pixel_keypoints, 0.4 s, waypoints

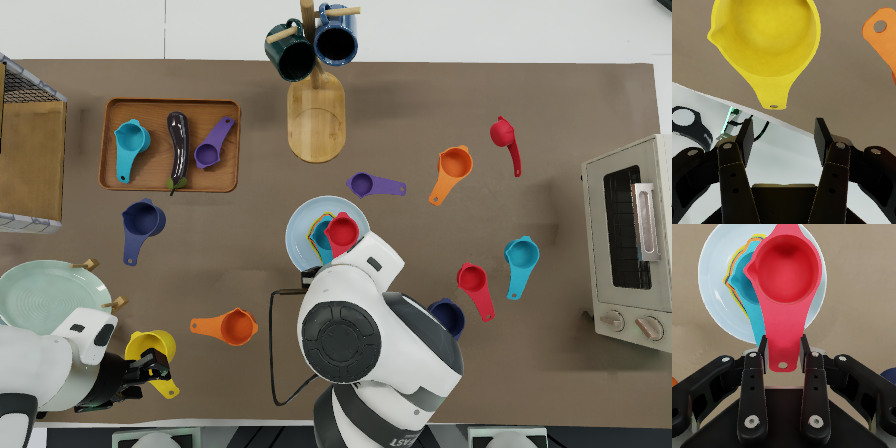R 13 83 632, 2 -6 100, 100 -3 -2, 34. L -334 289 617, 18 47 86, 85 -52 10, 55. Camera 753, 0 -11 -99

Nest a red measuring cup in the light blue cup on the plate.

R496580524491564518501562521 L258744508330732503296764509
